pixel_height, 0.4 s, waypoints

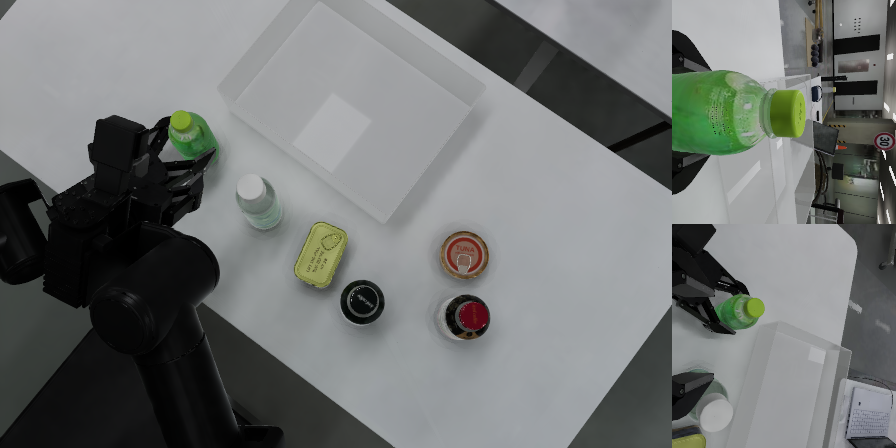R -213 800 209, 23 76 61, 94 0 -35, 67. L -217 966 311, 76 26 60, 62 0 -78, 61. Camera 1027, 0 98 18, 100 0 0

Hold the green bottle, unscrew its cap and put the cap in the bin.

R171174227500500500499 L203152071500528499459
